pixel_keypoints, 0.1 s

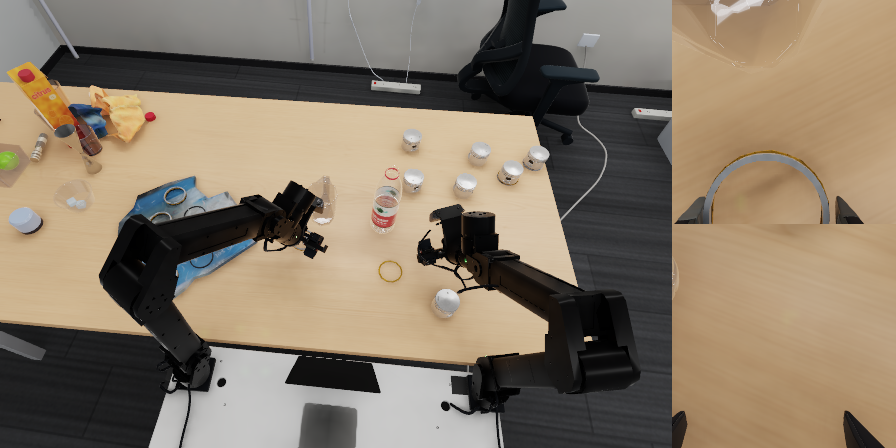R 249 41 952, -21 -18 96, 96 -25 16, 72. L -83 38 950, 21 18 96, 86 43 -27, 58. Camera 867, 1 -54 -84

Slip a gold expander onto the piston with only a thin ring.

R617555490573546488609527493 L450511500478531502455515498
